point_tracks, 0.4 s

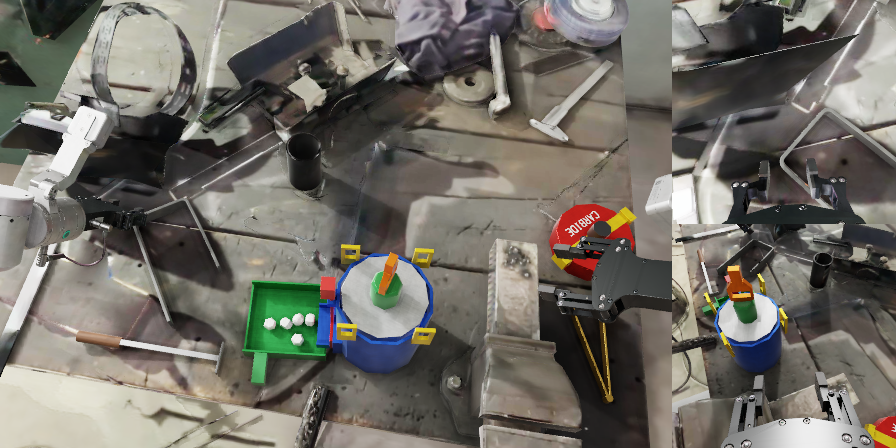R 247 53 658, -73 -7 68, 46 -79 41, 48. L -322 -21 915, 20 -10 98, 94 30 -16, 36. Camera 879, 0 -46 -89
0: (686.8, 288.2, 0.576)
1: (553.2, 299.1, 0.644)
2: (571.9, 247.7, 0.672)
10: (74.6, 217.1, 0.798)
11: (139.8, 215.4, 0.911)
12: (107.3, 204.5, 0.920)

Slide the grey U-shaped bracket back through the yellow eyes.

0: (686.8, 288.0, 0.576)
1: (553.2, 299.3, 0.643)
2: (571.9, 247.7, 0.672)
10: (78.0, 219.5, 0.810)
11: (141.7, 217.3, 0.923)
12: (110.2, 206.9, 0.932)
